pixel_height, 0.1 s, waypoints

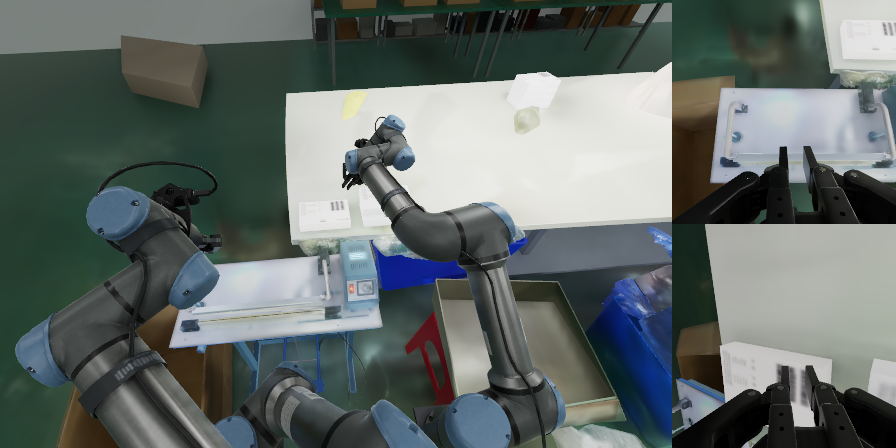R 28 793 934, -53 85 -3, 84 53 8, 17. L -320 565 440, -4 88 47, 99 -1 11, 16. Camera 940, -1 74 68, 100 2 0

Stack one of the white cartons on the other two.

R338187135500500502501 L205250374500500500501
